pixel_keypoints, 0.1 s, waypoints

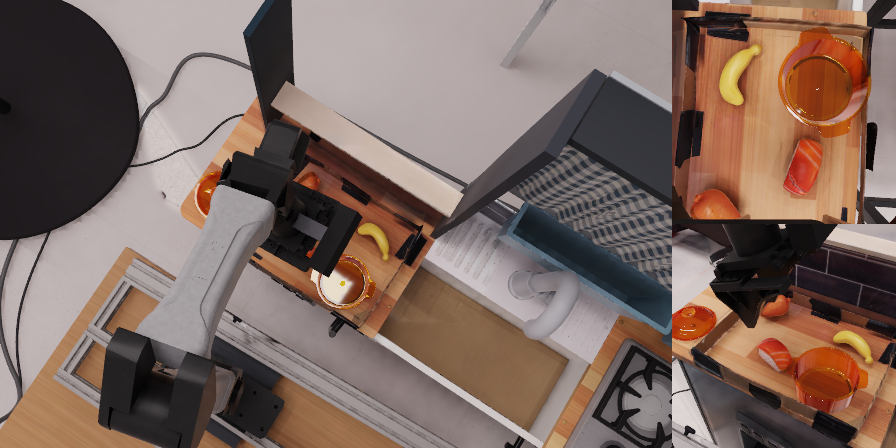R -74 -1 884, 30 28 91, -49 87 -11, 57. Camera 953, 1 -15 -99

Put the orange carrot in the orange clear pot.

R405465496458446490453525487
